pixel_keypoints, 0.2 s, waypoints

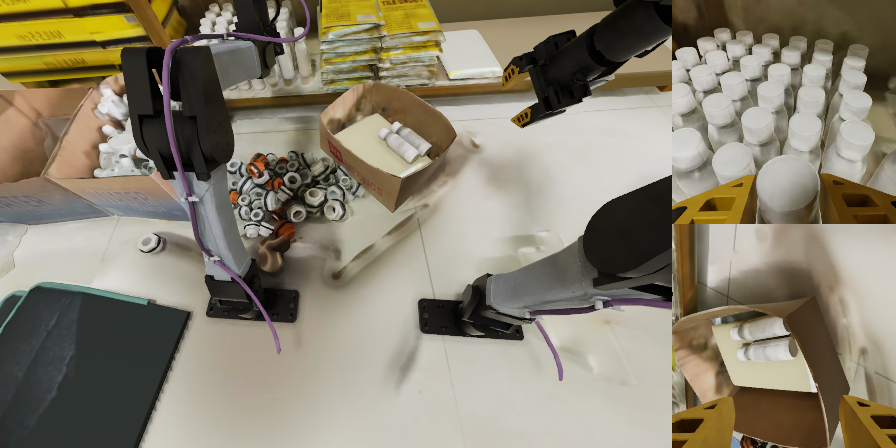R 315 -217 427, -11 2 99, 31 95 2, 50. L -199 -478 620, -25 -69 68, 96 -28 7, 27. Camera 482, -5 -45 -89

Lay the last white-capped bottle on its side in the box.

R757243501671286500683347501 L429226408434225441427229447
